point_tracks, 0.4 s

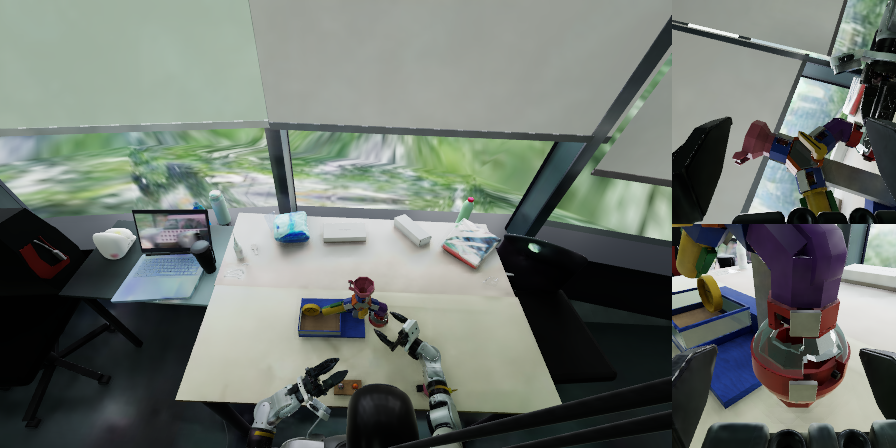R 161 329 998, -73 -46 51, 69 -50 53, 81. L 12 383 802, 86 -49 12, 30 68 66, 76. Camera 1016, 0 -70 -71
0: (415.8, 347.4, 0.937)
1: (375.2, 333.8, 0.971)
2: (393.6, 313.2, 1.025)
10: (301.2, 392.9, 0.788)
11: (345.7, 374.1, 0.834)
12: (335.1, 360.8, 0.770)

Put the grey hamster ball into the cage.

0: (421.8, 351.5, 0.933)
1: (381.0, 336.8, 0.971)
2: (399.8, 317.1, 1.025)
10: (301.2, 392.9, 0.788)
11: (345.7, 374.1, 0.834)
12: (335.0, 360.7, 0.770)
